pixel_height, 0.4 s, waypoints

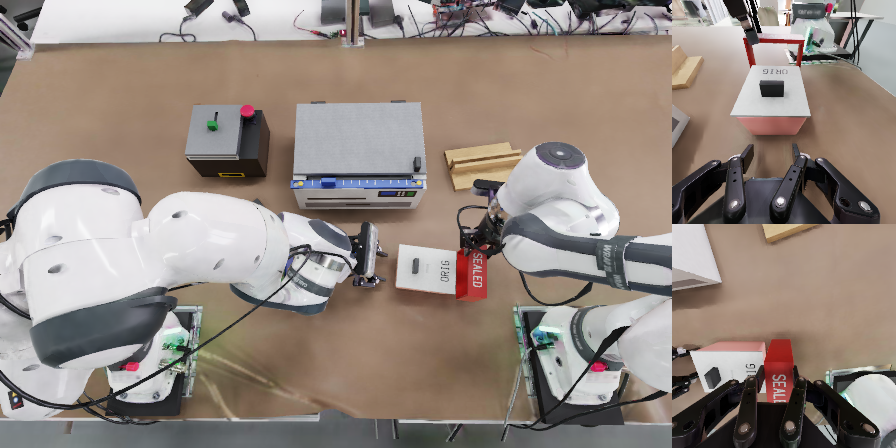R 325 813 199, -3 98 -21, 99 1 -14, 44. L 103 911 184, 70 70 -9, -13 0 -99, 60. Camera 938, -2 95 32, 100 2 0

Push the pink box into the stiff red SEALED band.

R474257109500500500460 L382268027500500500499
